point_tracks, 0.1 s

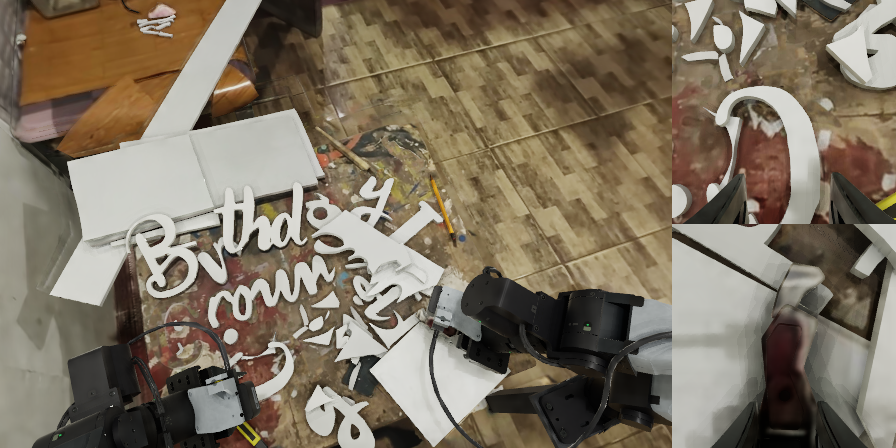R 197 176 650, -33 26 91, 35 -86 37, 28. L -137 242 580, 59 2 81, 34 90 -27, 42. Camera 695, 0 -42 -91
0: (511.4, 331.1, 0.542)
1: (454.0, 347.0, 0.641)
2: (461.2, 318.4, 0.660)
10: (163.2, 422.8, 0.483)
11: (247.0, 413.2, 0.572)
12: (235.2, 370.0, 0.589)

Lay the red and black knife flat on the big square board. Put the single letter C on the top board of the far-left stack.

0: (509.9, 332.8, 0.545)
1: (455.0, 348.1, 0.646)
2: (461.3, 322.5, 0.663)
10: (174.0, 419.5, 0.506)
11: (254.1, 413.2, 0.592)
12: (242.6, 371.3, 0.611)
